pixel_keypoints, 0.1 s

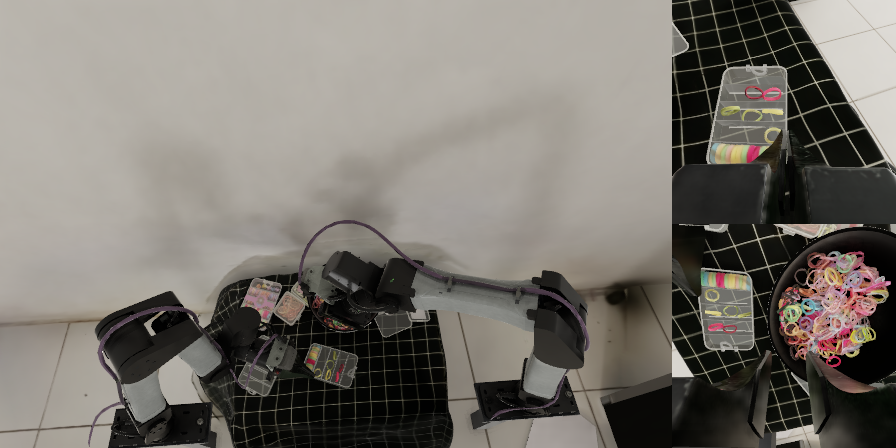R 22 198 904, -46 35 82, 25 -83 49, 32. L -59 339 932, 93 36 4, -29 81 -52, 1. Camera 993, -2 -54 -84

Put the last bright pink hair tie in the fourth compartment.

R544598522524639524528611522 L425696500474728502476719498
